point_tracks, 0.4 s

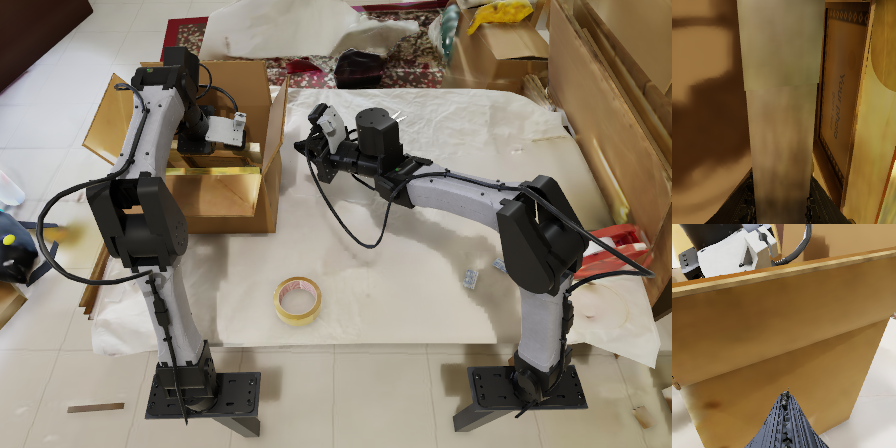R -73 -154 822, -87 -25 43, 46 -74 49, 0. L -280 -170 900, -1 22 97, -2 97 -22, 20. Camera 844, -1 -55 -84
0: (352.7, 158.1, 0.771)
1: (297.3, 150.5, 0.818)
2: (302.3, 144.0, 0.827)
10: (190.1, 121.1, 0.783)
11: (207.5, 155.2, 0.896)
12: (209.2, 138.2, 0.905)

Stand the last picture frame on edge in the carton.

0: (352.7, 158.2, 0.771)
1: (297.3, 150.5, 0.818)
2: (302.3, 144.0, 0.827)
10: (190.7, 122.3, 0.788)
11: (209.5, 152.1, 0.903)
12: (210.2, 143.7, 0.907)
